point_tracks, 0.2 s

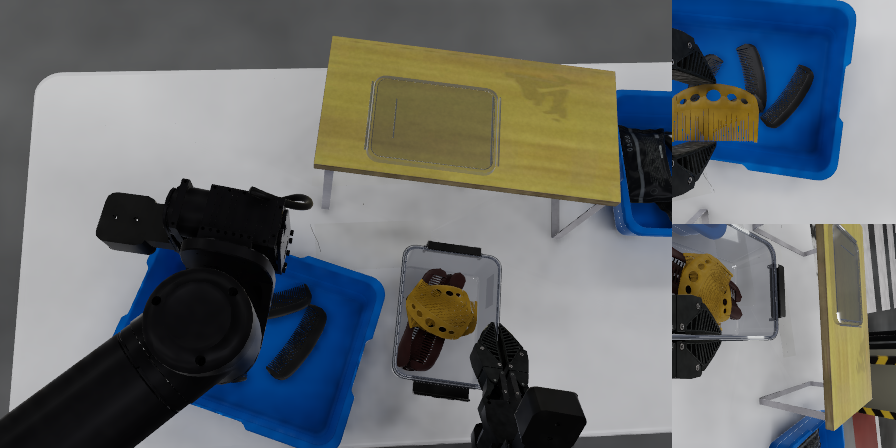R 199 142 745, 6 -58 81, 99 15 4, 4. L -110 63 722, -4 33 94, 18 -92 33, 55. Camera 869, 4 -33 -94
0: (511.8, 418.5, 0.647)
1: (485.0, 336.2, 0.744)
2: (503.9, 339.1, 0.745)
10: (232.7, 246.9, 0.609)
11: (252.2, 247.4, 0.734)
12: (237.8, 306.0, 0.709)

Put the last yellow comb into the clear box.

0: (511.9, 418.3, 0.647)
1: (486.8, 336.3, 0.744)
2: (502.4, 338.7, 0.745)
10: (253.9, 248.1, 0.603)
11: (269.8, 253.6, 0.726)
12: (255.9, 301.7, 0.706)
